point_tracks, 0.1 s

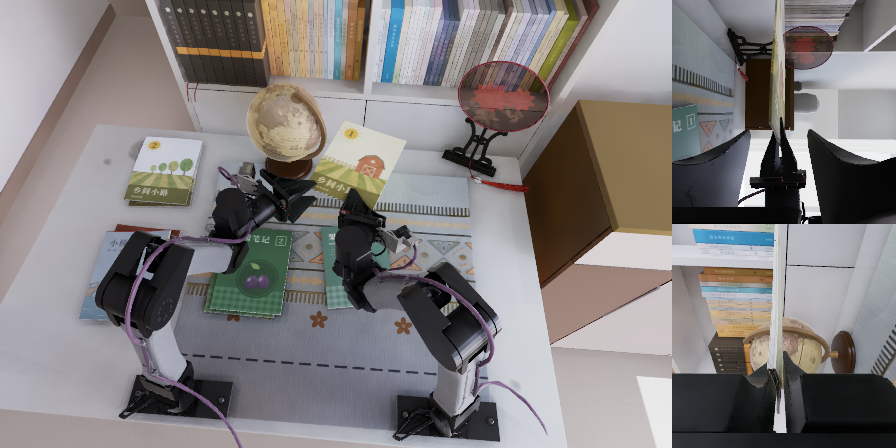R 43 -67 940, 30 -81 51, 2 54 84, 4. L -61 -75 936, 71 -59 39, 5 -50 -86, 56. Camera 966, 2 -50 -87
0: (339.6, 238.3, 0.879)
1: (355.2, 191.2, 0.930)
2: (355.0, 197.6, 0.950)
10: (268.2, 222.5, 0.890)
11: (309.0, 181.1, 0.904)
12: (309.1, 200.3, 0.969)

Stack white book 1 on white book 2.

0: (339.8, 238.3, 0.879)
1: (355.3, 191.8, 0.931)
2: (355.1, 197.1, 0.948)
10: (281.2, 216.5, 0.908)
11: (320.6, 178.9, 0.931)
12: (320.9, 191.7, 0.975)
